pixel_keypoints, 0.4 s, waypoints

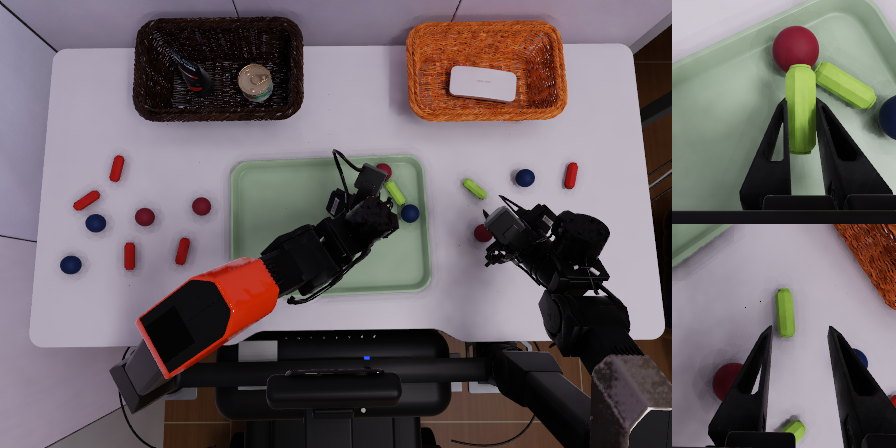R 278 -29 787, -33 -66 68, 65 -68 -34, 35. L 67 -57 836, 34 -55 76, 90 43 -9, 17. Camera 874, 0 -15 -99

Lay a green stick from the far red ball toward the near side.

R708589510669513510704509524 L516508504540459505531452503
